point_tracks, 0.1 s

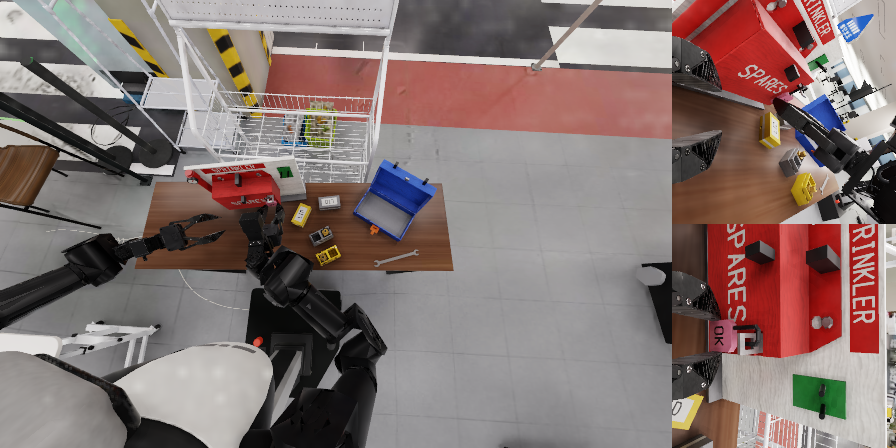R -224 -62 739, -9 -70 70, 99 -10 2, 33. L -400 2 728, 89 -29 35, 24 95 18, 43. Camera 854, 0 -26 -97
0: (267.6, 231.2, 0.655)
1: (264.8, 207.1, 0.739)
2: (279.9, 205.6, 0.740)
10: (181.0, 235.2, 0.686)
11: (223.7, 233.1, 0.734)
12: (217.7, 215.8, 0.723)

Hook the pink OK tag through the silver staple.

0: (268.0, 232.0, 0.661)
1: (269.8, 207.7, 0.746)
2: (275.5, 207.1, 0.746)
10: (180.9, 235.1, 0.686)
11: (223.7, 233.1, 0.734)
12: (217.6, 215.8, 0.723)
